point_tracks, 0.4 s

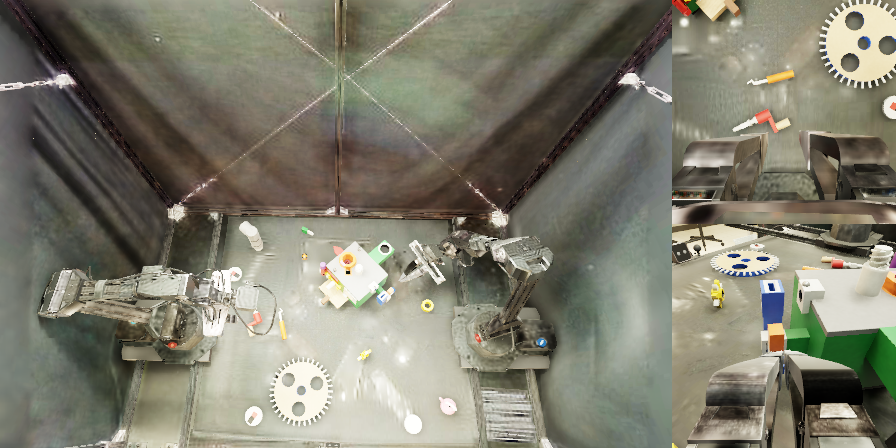R 210 174 1200, -81 58 7, -53 -78 33, 0. L -255 226 975, 28 43 86, -2 89 -45, 24. Camera 1250, 1 -44 -90
0: (434.1, 257.4, 1.191)
1: (404.4, 281.9, 1.197)
2: (400.7, 276.6, 1.203)
10: (210.0, 300.0, 0.873)
11: (235.4, 320.9, 0.966)
12: (237.7, 303.7, 0.985)

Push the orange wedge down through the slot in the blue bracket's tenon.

0: (441.0, 273.7, 1.134)
1: (403.4, 283.0, 1.185)
2: (402.3, 276.6, 1.190)
10: (209.9, 299.9, 0.873)
11: (235.4, 320.8, 0.966)
12: (237.7, 303.8, 0.985)
